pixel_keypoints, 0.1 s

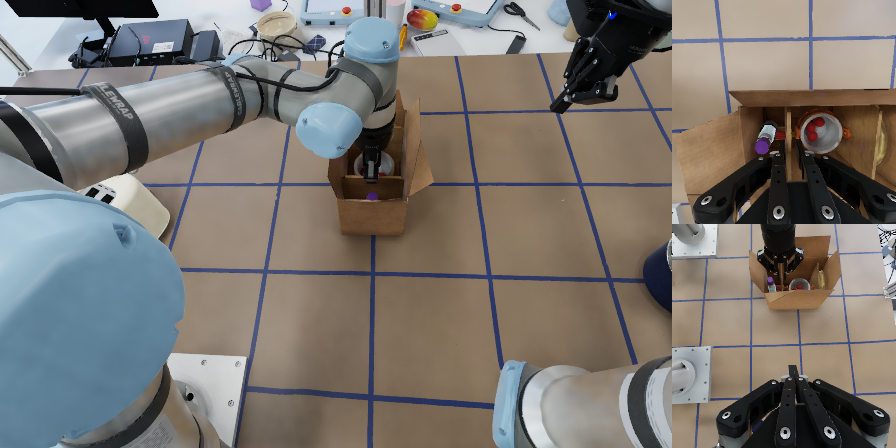R 363 -192 609, -18 47 87, 8 -87 49, 0. L 74 -103 779, 8 47 88, 8 -88 46, 20. Camera 775, -8 -49 -87

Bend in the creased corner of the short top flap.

R784225500724329502721319498 L536355472536406474535427477
